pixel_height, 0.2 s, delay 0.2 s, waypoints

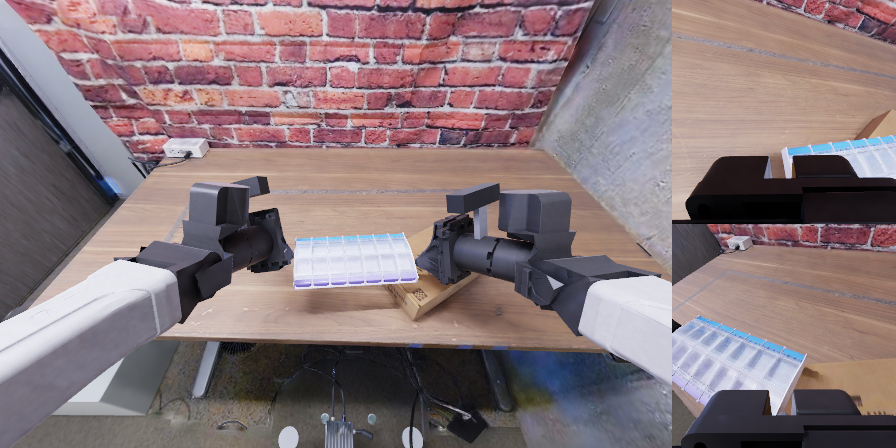R 153 409 284, -54 53 66, 83 20 53, 0. L -96 410 305, 30 60 74, 94 -33 -11, 0. Camera 544, -1 73 69, 100 2 0

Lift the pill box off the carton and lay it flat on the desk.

R401249162512519507500 L277267123493528497500
